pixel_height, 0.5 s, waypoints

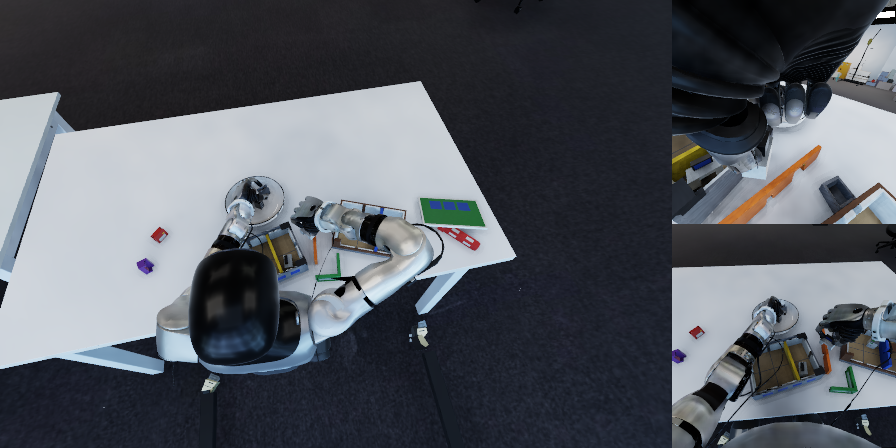R -79 724 403, 2 100 -2, 80 -3 -60, 21, tips -11 -81 132, -11 -114 131, 0 -81 80, 14 -82 76, 29 -85 72. L -229 799 582, 60 64 48, -56 -9 83, 32, tips -7 70 135, -10 115 132, 0 80 79, 14 84 74, 31 84 74. Camera 831, 0 87 50, 100 0 0

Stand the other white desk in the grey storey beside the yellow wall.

R288234090501522501479t500500500i500500500m500500500 L263191032500500500505t500500500i500500500m500500500r500500500
